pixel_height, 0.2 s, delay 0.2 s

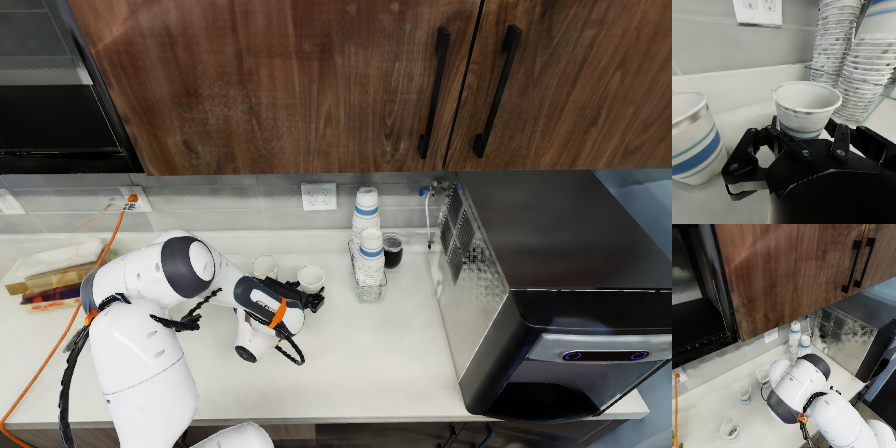R -85 981 739, 45 26 85, 88 0 -47, 79. Camera 1043, 0 69 72, 100 1 0

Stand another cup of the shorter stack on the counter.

R306290081499500499510
